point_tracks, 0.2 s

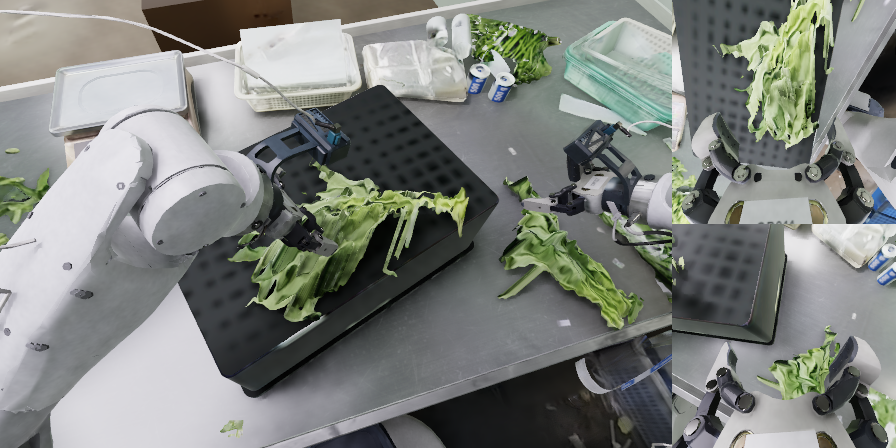R 376 -75 664, -53 -25 81, 75 -58 31, 126. L -44 -9 507, 35 10 93, 66 68 -33, 126. Camera 798, 0 -47 -88
0: (616.7, 195.3, 0.567)
1: (517.2, 205.7, 0.642)
2: (563.3, 162.1, 0.687)
10: (257.3, 203.9, 0.396)
11: (339.5, 254.0, 0.483)
12: (273.5, 183.8, 0.531)

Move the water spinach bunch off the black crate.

10: (280.8, 194.1, 0.402)
11: (356.0, 249.7, 0.488)
12: (292.5, 178.7, 0.539)
